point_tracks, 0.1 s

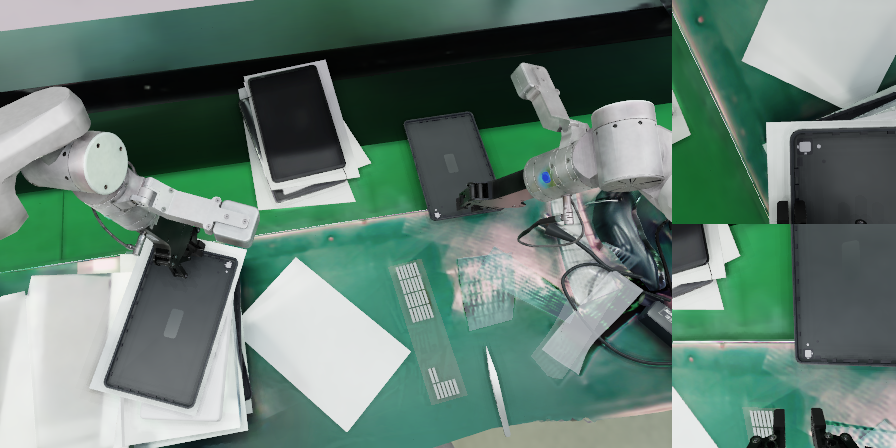R 191 -29 820, -42 18 89, 91 7 41, 19. L -192 32 791, 25 37 90, -23 92 -32, 4. Camera 852, 0 -38 -92
0: (532.7, 182.4, 0.713)
1: (460.2, 202.4, 0.812)
2: (482.5, 204.6, 0.828)
10: (147.5, 213.7, 0.684)
11: (192.3, 255.8, 0.787)
12: (197.6, 239.6, 0.795)

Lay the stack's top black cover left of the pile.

0: (534.6, 196.1, 0.692)
1: (454.2, 213.3, 0.784)
2: (476.9, 217.1, 0.804)
10: (149.1, 214.0, 0.685)
11: (193.5, 255.3, 0.789)
12: (198.1, 241.7, 0.796)
